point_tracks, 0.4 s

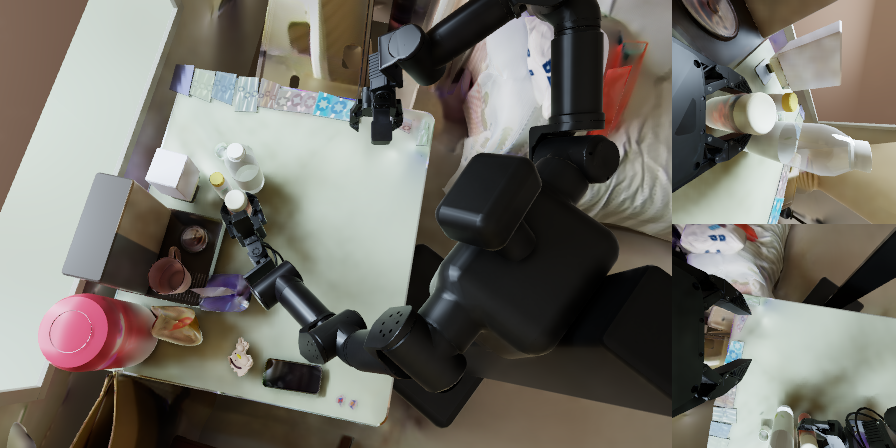R 101 -254 1271, 0 25 97, -100 -1 0, 82. L -299 -71 1454, -39 -68 61, 90 -42 11, 65. Camera 1457, 0 -25 -97
0: (378.3, 105.5, 1.154)
1: (393.9, 127.8, 1.270)
2: (355.1, 127.5, 1.271)
10: (248.1, 227.7, 1.380)
11: (249.9, 194.5, 1.459)
12: (223.8, 206.2, 1.449)

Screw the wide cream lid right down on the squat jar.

0: (378.2, 105.6, 1.154)
1: (393.8, 127.9, 1.270)
2: (355.1, 127.6, 1.271)
10: (248.0, 227.4, 1.380)
11: (244.4, 196.5, 1.456)
12: (229.2, 203.3, 1.451)
